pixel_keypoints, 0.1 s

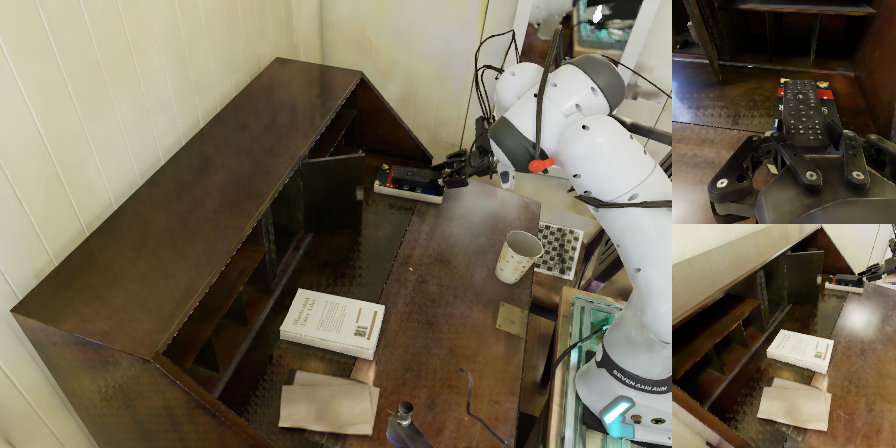R 268 -133 1409, -86 23 45, 20 -67 72, 57. Camera 901, 0 -74 -67

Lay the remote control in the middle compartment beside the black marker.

R644410445598435456599423437
